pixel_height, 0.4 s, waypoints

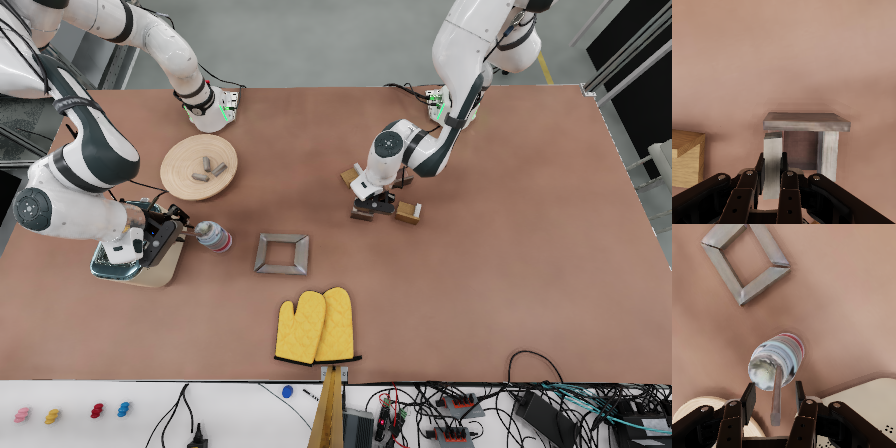R -450 726 247, 13 97 20, -54 24 -81, 44. L 123 877 402, 0 100 0, -98 0 21, 17. Camera 931, -1 94 35, 100 1 0

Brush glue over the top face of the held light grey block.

R171229257501500500499 L373208038500500500483
